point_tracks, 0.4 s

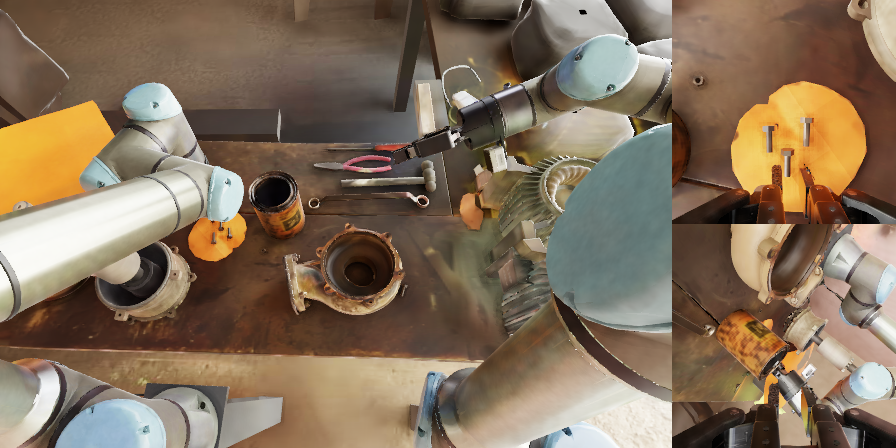R 117 -124 645, -91 34 23, -14 27 -95, 20. L -273 -19 809, 5 55 83, -98 18 -6, 17. Camera 755, -3 -43 -90
0: (466.4, 129.3, 0.617)
1: (400.2, 154.7, 0.664)
2: (400.9, 156.7, 0.626)
10: (196.4, 181.4, 0.709)
11: (208.2, 216.9, 0.808)
12: (224.4, 214.1, 0.810)

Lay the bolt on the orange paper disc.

0: (466.3, 129.3, 0.617)
1: (400.2, 154.7, 0.664)
2: (400.9, 156.7, 0.626)
10: (182.6, 159.1, 0.650)
11: (197.4, 200.2, 0.749)
12: (214.9, 197.1, 0.751)
